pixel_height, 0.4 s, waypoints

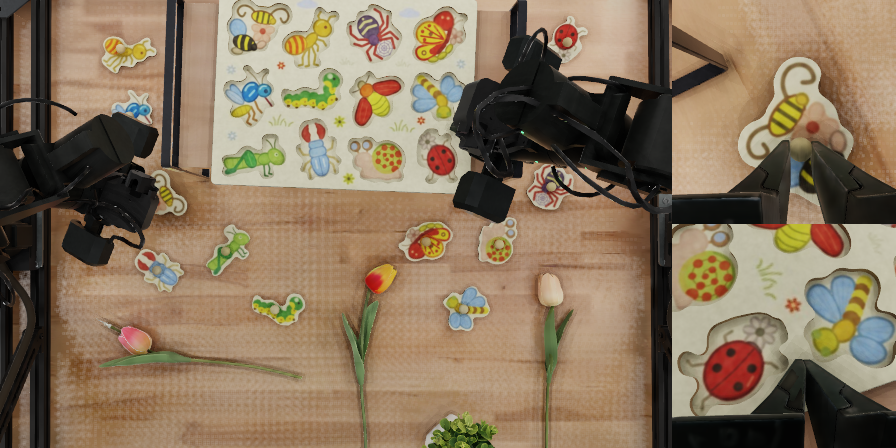R 132 706 117, -53 83 19, 34 0 94, 0. L -268 836 53, 34 94 -2, -40 12 -91, 11. Camera 871, -1 100 1, 100 1 0

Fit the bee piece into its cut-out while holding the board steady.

R461129162500501497500 L117198128503511493489
